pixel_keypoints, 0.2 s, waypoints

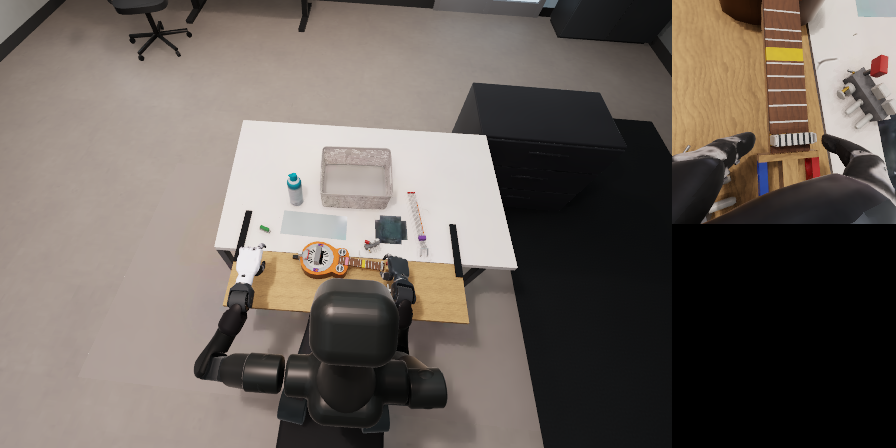R 187 171 1307, -46 17 87, 21 -93 30, 48, tips -17 88 169, -16 156 178, -33 104 137, -39 104 115, -53 104 115. L -271 121 1226, 45 3 89, 12 -99 -3, 52, tips 42 100 150, 42 173 146, 50 116 106, 63 116 91, 86 113 82. Camera 1286, 2 -52 -86

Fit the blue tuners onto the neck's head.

R570563493548580488550550492t500500500i500500500 L417549506441532504438564504l500500500
